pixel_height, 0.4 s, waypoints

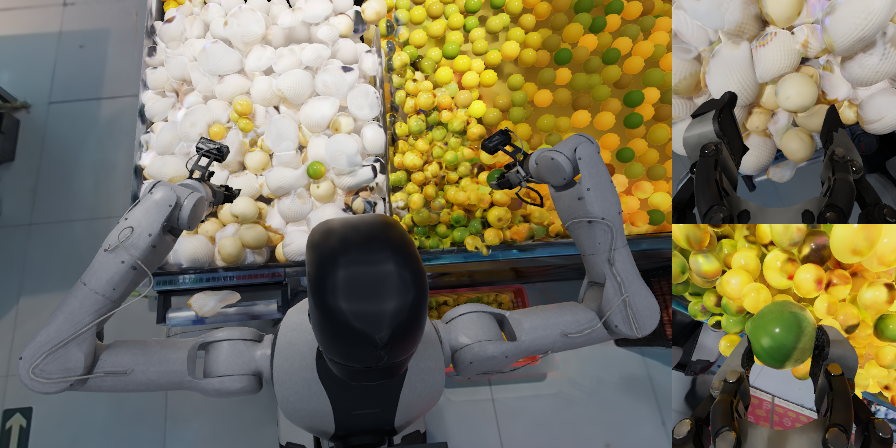R 437 957 417, -16 96 23, 82 -1 58, 53. L -292 902 376, 10 85 51, 94 8 -32, 67. Camera 1172, -1 96 29, 100 1 0

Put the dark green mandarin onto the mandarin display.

R494186151498501500483 L224187270500500500501
